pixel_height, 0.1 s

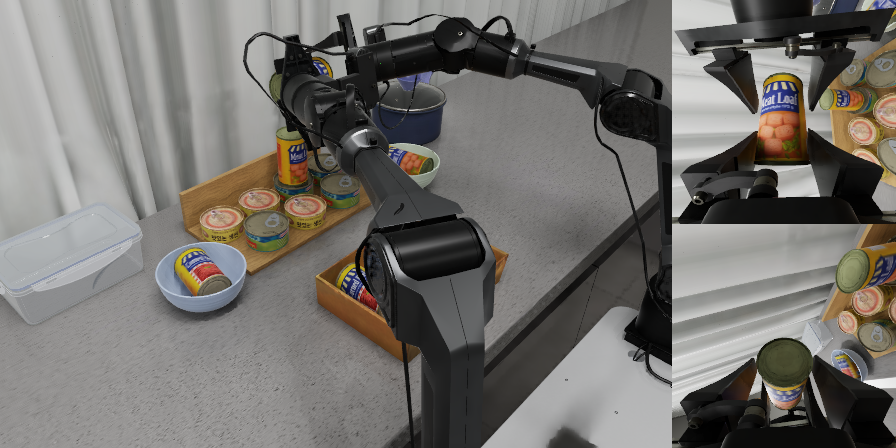R -40 349 906, -97 25 6, 23 95 -22, 68. L -65 344 861, -28 21 94, 15 97 -17, 54. Camera 623, 0 57 82, 100 0 0

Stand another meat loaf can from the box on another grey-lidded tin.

R310078274500500500460 L291086279500500500459
